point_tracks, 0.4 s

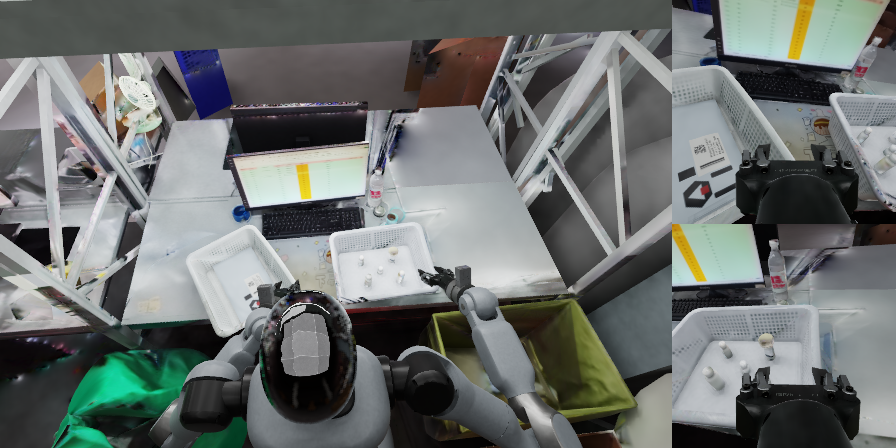R 332 164 1280, -25 -23 94, 97 -13 22, 62. L -166 205 1245, 12 -26 96, 98 -11 -16, 61. Camera 1316, 0 -57 -82
0: (444.7, 281.3, 1.167)
1: (416.7, 270.6, 1.271)
2: (437.0, 267.1, 1.289)
10: (280.1, 297.0, 1.131)
11: (300.4, 280.5, 1.239)
12: (278.5, 282.5, 1.252)

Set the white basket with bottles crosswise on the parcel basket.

0: (445.9, 272.7, 1.190)
1: (418.8, 262.8, 1.295)
2: (438.4, 260.3, 1.313)
10: (297.5, 288.8, 1.155)
11: (315.6, 273.1, 1.263)
12: (294.5, 276.5, 1.277)
